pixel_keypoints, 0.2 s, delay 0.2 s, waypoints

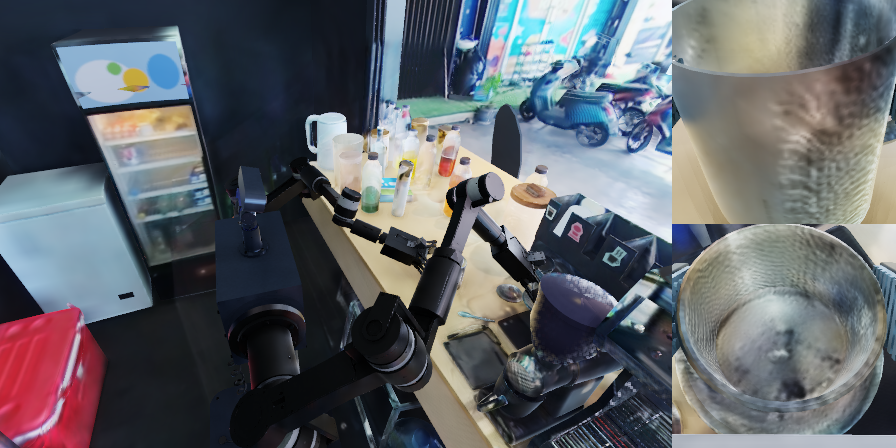R 518 170 843, 72 65 24, -25 57 -78, 65. L 332 126 998, 91 40 -12, -33 53 -78, 75. Base. Camera 753, 0 -81 -58

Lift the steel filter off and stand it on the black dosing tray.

R716598473743633456748655492 L558539509598564546595545514 B500500500
